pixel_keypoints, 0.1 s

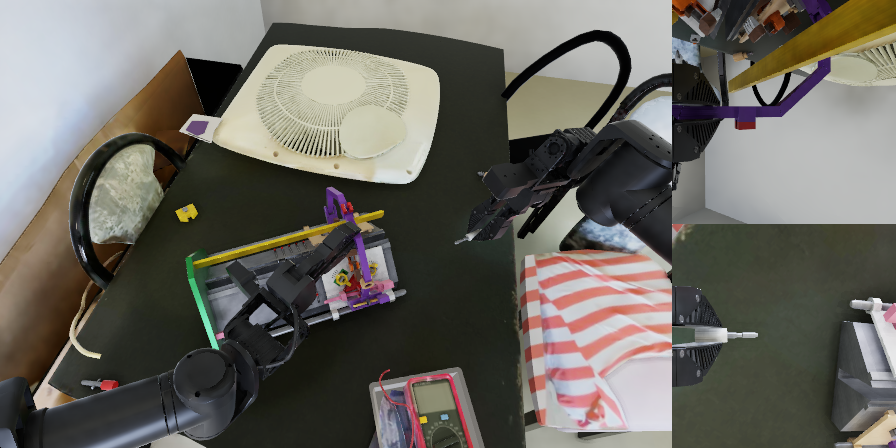R 297 16 790, -26 57 78, -39 -80 46, 14. L 26 15 670, 66 -62 43, 0 -57 -82, 12. Camera 750, 0 -58 -82

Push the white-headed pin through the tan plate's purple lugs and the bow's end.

R664449495631508502626497494 L468581500515508508514517493
